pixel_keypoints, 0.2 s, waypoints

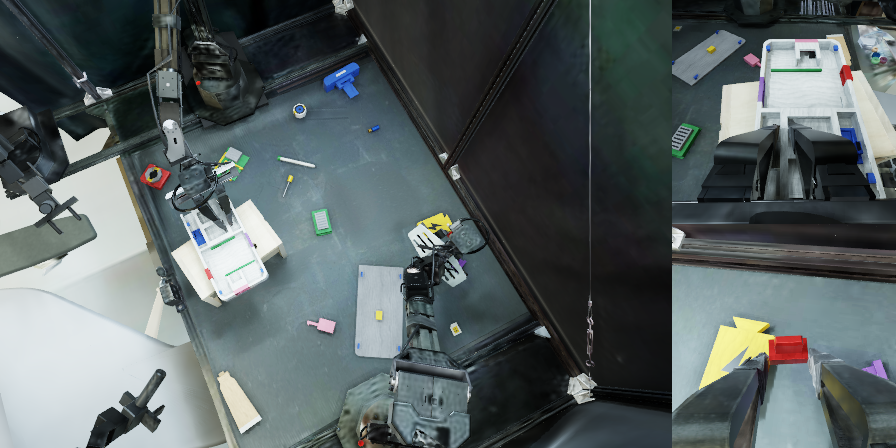R 268 36 1013, 53 -35 77, 63 77 -8, 23. L -233 -2 918, 39 86 34, -88 46 -15, 7. Camera 1037, 0 -30 -95

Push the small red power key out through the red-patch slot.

R586536492597493492603502495 L363424500386502501396496499
